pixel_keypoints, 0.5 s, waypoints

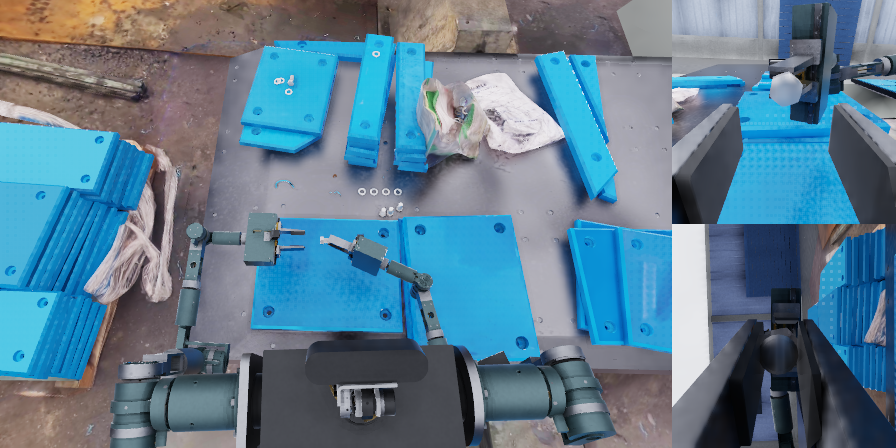R -8 51 1199, -91 -39 15, -1 39 92, 15. L -105 47 1204, 100 2 0, -2 92 -40, 41. Camera 1396, 1 -36 -93

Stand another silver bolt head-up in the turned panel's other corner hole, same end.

R535551500497524503497528496 L432523498473537502473511494
